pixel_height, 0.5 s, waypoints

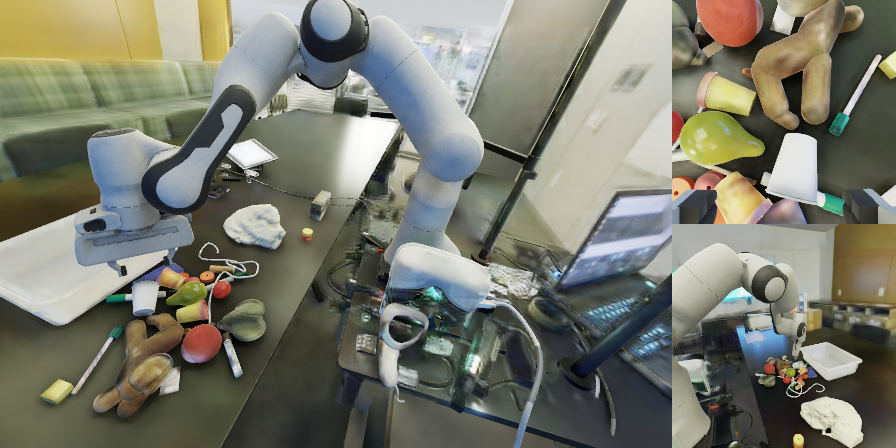R -361 457 454, 4 99 -12, -81 -4 -59, 70. Camera 587, 8 54 84, 99 -14 0

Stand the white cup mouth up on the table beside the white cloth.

R138272115497492500499
